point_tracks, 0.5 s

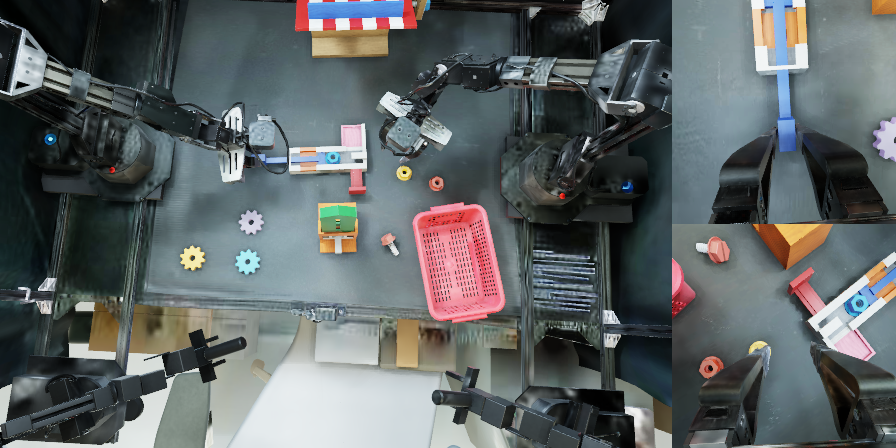R 121 -150 991, -35 56 75, -83 -56 4, 38. L -172 -145 1050, 44 15 89, 4 98 -18, 16. Camera 1048, 0 -18 -98
0: (421.6, 109.3, 0.901)
1: (405.5, 159.8, 0.990)
2: (382.3, 144.3, 0.992)
10: (223.1, 142.3, 0.944)
11: (258.4, 166.3, 1.047)
12: (258.2, 150.7, 1.054)

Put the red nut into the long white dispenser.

0: (446.0, 115.5, 0.942)
1: (450.9, 166.8, 1.020)
2: (421.5, 165.4, 1.021)
10: (202.0, 143.3, 0.946)
11: (238.8, 163.9, 1.051)
12: (238.8, 155.0, 1.055)
